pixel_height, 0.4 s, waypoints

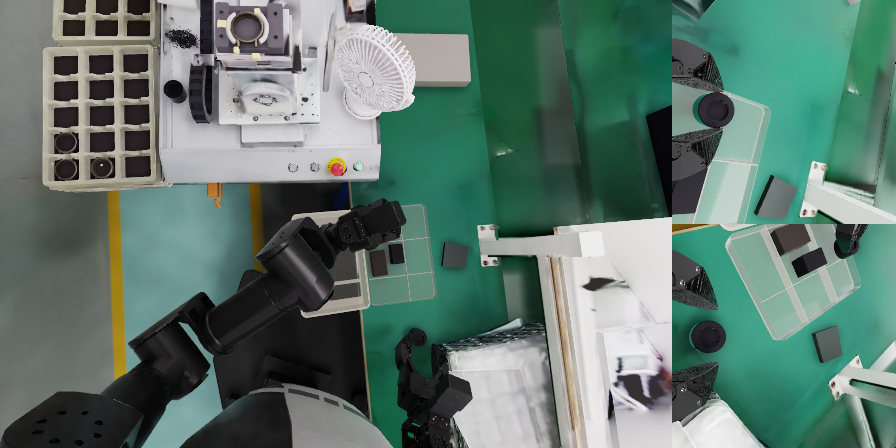R 249 830 -188, 24 79 56, 92 0 -40, 54. L 192 837 94, 67 70 26, 36 0 -93, 37. Camera 884, 7 99 9, 100 -7 0

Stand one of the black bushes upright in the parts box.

R421342053500500500501 L391218034499500501513
